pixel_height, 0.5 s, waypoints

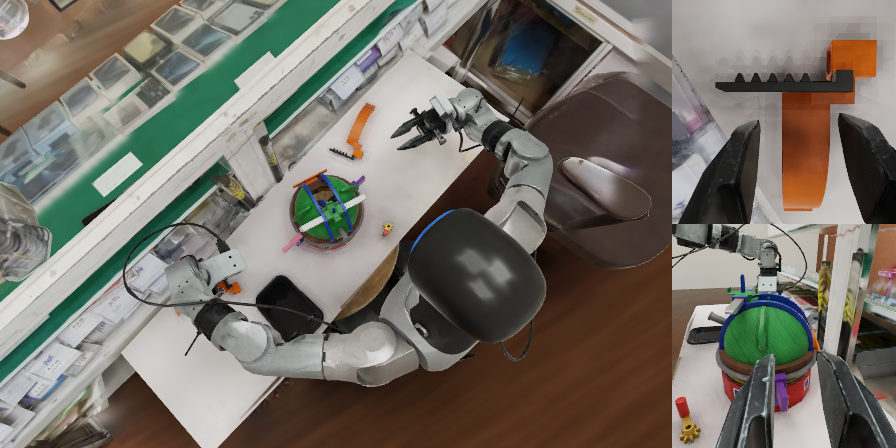R 125 760 360, -87 -5 -49, -49 -1 87, 21. L -267 886 85, 0 100 1, 51 1 -86, 41. Camera 919, 0 97 24, 100 0 0

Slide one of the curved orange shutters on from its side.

R398141159500500500499 L215284031500499499495
